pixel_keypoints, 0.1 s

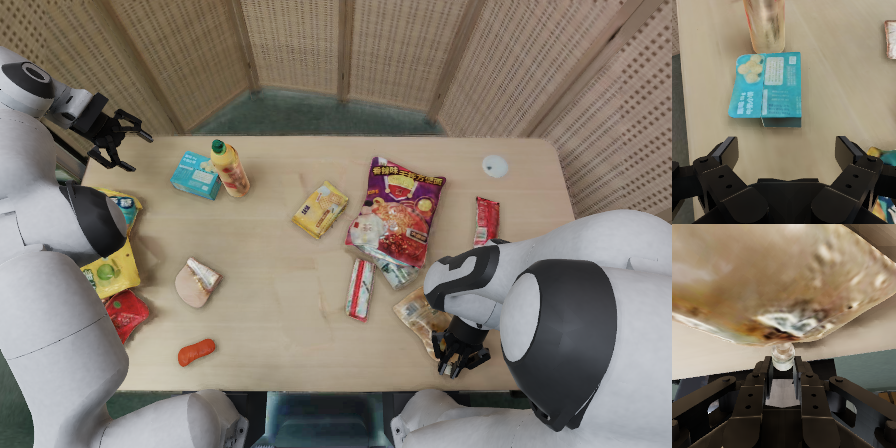R 257 329 831, -21 88 43, 95 29 -13, 19. L -506 -181 946, 60 47 65, -31 88 -35, 85. Camera 924, 0 -36 -93

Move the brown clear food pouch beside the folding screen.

R629657508596709507623724504 L259352500
